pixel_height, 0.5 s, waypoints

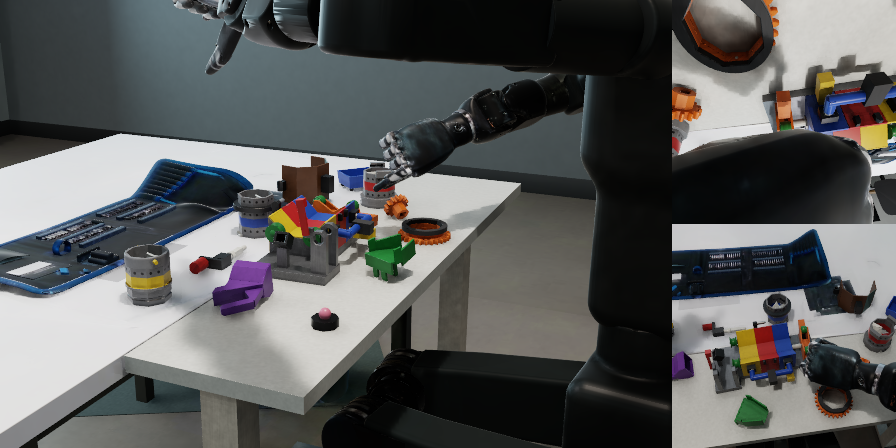R 72 377 1380, -58 79 19, -45 -11 -89, 21, tips -33 90 167, -36 135 178, -33 94 115, -52 95 113, -70 99 108. L -167 122 1156, -37 75 55, -12 -63 77, 86, tips 2 72 167, 4 172 177, 14 99 111, 32 102 111, 50 107 111. Camera 466, 0 30 95, 100 0 0

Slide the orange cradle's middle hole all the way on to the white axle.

R372181091439554485506t500501500i500499500 L208044344500500500501t500500500
